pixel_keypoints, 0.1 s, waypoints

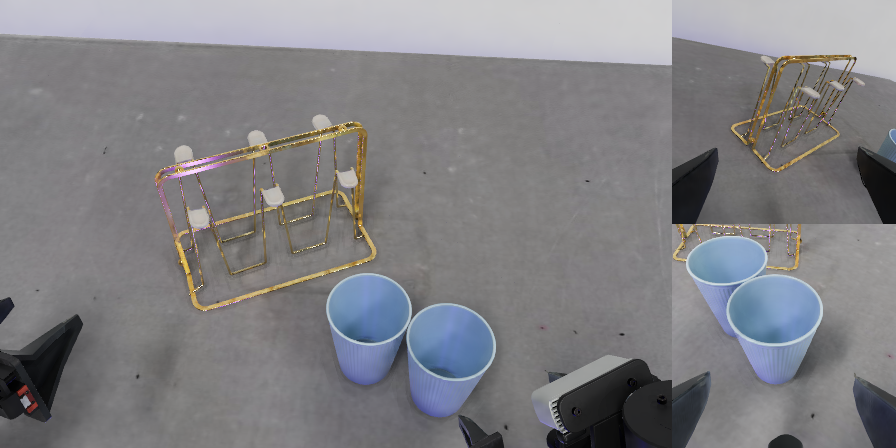R 149 152 532, -36 -18 91, 90 -31 30, 88. L -252 79 531, 47 -51 72, 86 9 -50, 88. Camera 622, 0 -65 -76

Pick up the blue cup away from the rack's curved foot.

R782873499619812501723731499
